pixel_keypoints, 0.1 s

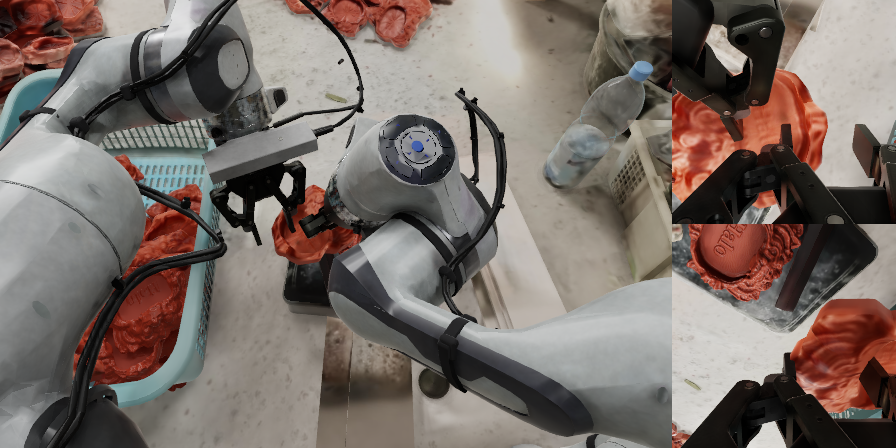R -5 -10 748, -21 16 96, -84 48 -27, 51. L -93 11 726, 20 82 54, -92 35 -19, 48. Camera 954, 0 -48 -88

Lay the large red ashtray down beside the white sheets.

R517467500506482493489497507 L413401496414521496460495497
